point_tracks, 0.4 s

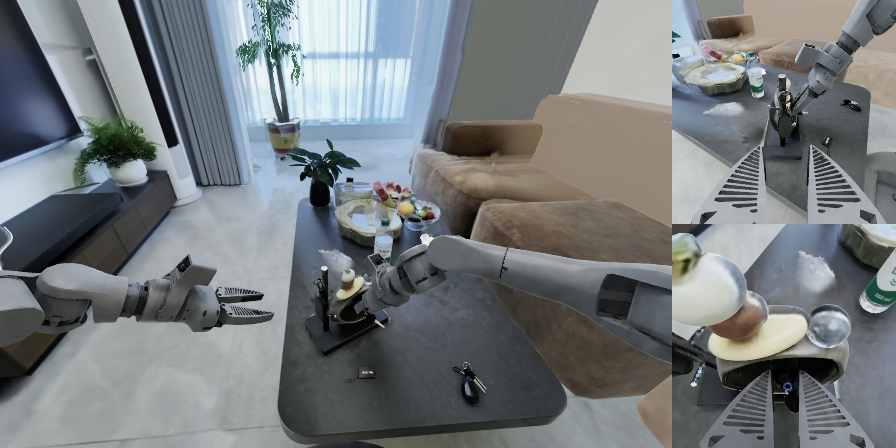R 83 251 819, -25 49 83, 88 -24 41, 33. L -172 191 631, 68 25 68, 54 46 -71, 58. Base. Camera 753, 0 -84 -55
0: (378.9, 296.4, 0.719)
1: (356.1, 310.2, 0.808)
2: (370.8, 303.8, 0.830)
10: (210.5, 303.2, 0.549)
11: (268.2, 317.7, 0.603)
12: (256.5, 295.2, 0.658)
base: (0.000, 0.000, 0.000)

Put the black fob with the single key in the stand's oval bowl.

0: (378.8, 296.2, 0.719)
1: (353.6, 311.1, 0.805)
2: (373.1, 302.5, 0.834)
10: (210.5, 303.2, 0.549)
11: (268.3, 317.9, 0.603)
12: (256.5, 295.0, 0.659)
